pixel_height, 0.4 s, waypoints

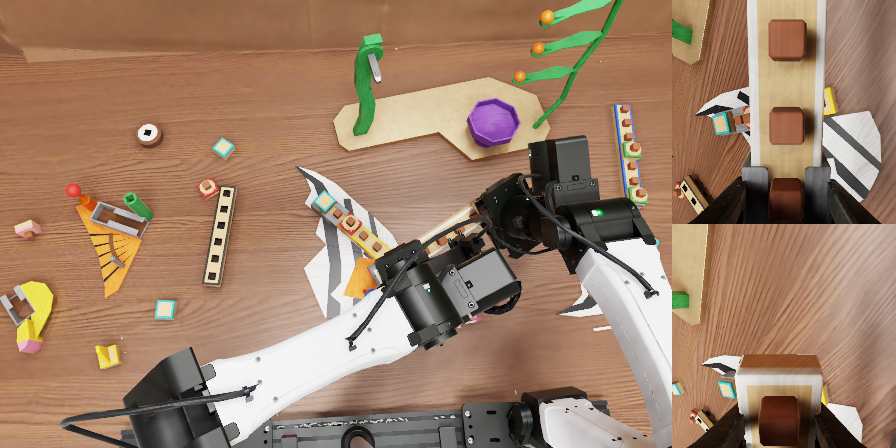R 220 708 279, -28 87 41, 48 50 -72, 31. L 97 702 194, -3 83 55, 47 50 -73, 38. Camera 888, 0 94 34, 100 0 0

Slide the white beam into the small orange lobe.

R476216173496499502469 L405265187501499499462
